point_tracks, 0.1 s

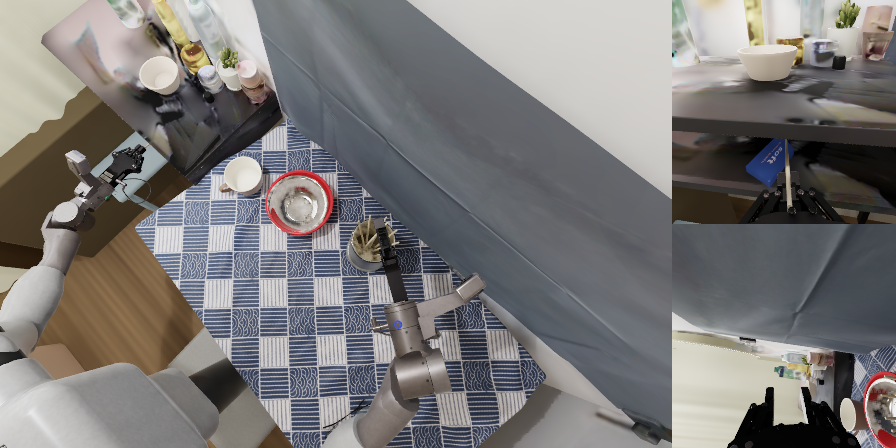R 80 5 615, -24 -95 22, 15 19 97, 29. L -586 -226 1008, 53 -78 33, 85 52 -12, 4. Camera 997, 0 -23 -97
0: (398.5, 291.4, 0.589)
1: (379.5, 224.1, 0.591)
2: (380.2, 228.9, 0.639)
10: (111.0, 178.1, 0.968)
11: (144.1, 150.7, 1.007)
12: (137.8, 146.7, 1.010)

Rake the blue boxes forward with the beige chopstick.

0: (398.4, 291.4, 0.589)
1: (379.4, 224.1, 0.591)
2: (380.2, 228.8, 0.639)
10: (108.7, 177.4, 0.971)
11: (139.5, 148.4, 1.011)
12: (134.1, 145.4, 1.013)
